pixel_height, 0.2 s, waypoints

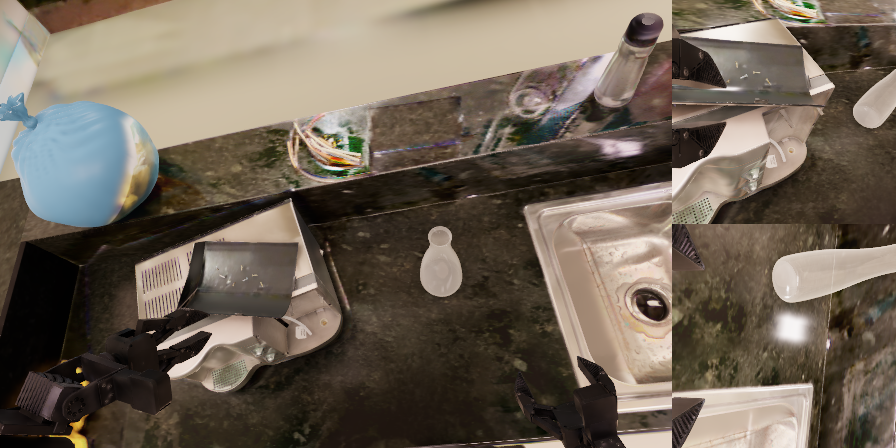R 199 927 131, -16 59 79, 98 -3 22, 103. L -404 713 183, 34 77 53, -8 59 -80, 31. Camera 1048, -19 88 44, 98 22 0

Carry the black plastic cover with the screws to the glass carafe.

L200326334499500501498
